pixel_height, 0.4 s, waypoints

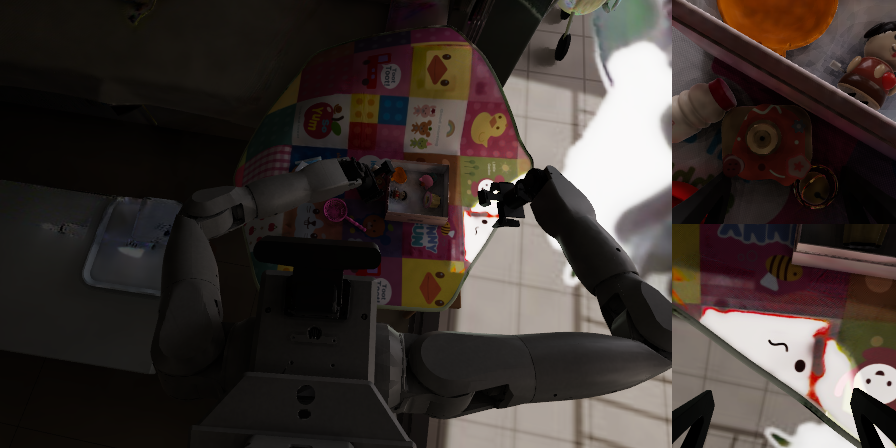R 474 1174 473, -26 97 -1, -2 0 100, 89. L 123 1300 610, 39 90 17, 40 0 -92, 71. Camera 1322, 0 94 35, 100 0 0

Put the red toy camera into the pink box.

R493212149500500500501 L375187017501499499460
